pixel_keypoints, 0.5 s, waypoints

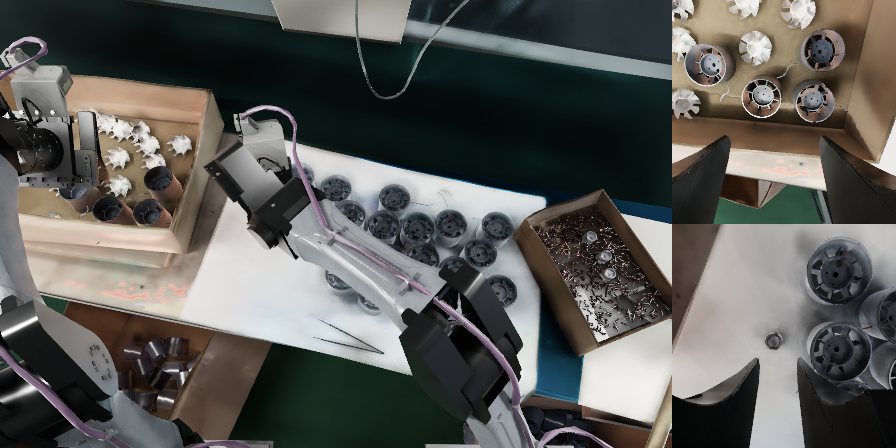R -105 -32 799, -14 -29 95, 98 -17 9, 28. L -382 -77 715, 1 -18 98, 100 1 0, 66. Camera 814, 0 -41 -91

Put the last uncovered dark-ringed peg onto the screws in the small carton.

R433506506422474505448469503 L196434500277423500217423500
